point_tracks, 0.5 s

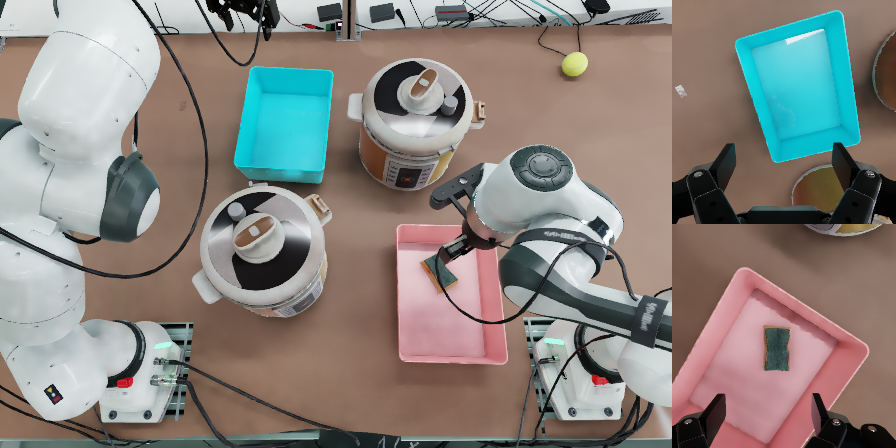R 263 49 829, 2 33 95, 86 -48 15, 75. L -184 -406 858, 2 33 94, 94 31 -13, 83. Camera 1047, -2 -33 -94
0: (483.0, 229.7, 0.716)
1: (445.1, 259.3, 0.822)
2: (482.7, 236.7, 0.836)
10: (235.0, -17.4, 0.745)
11: (271.9, 39.2, 0.851)
12: (227.4, 27.3, 0.864)

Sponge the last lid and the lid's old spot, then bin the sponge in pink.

done
